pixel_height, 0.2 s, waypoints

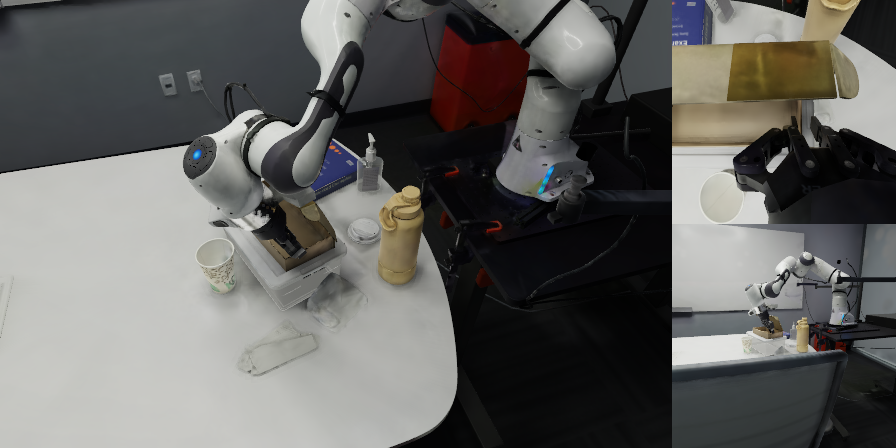R -84 758 693, 38 89 26, 56 0 -83, 27. Camera 935, 0 70 71, 100 0 0

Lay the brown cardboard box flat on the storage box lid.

R284236228499500500499
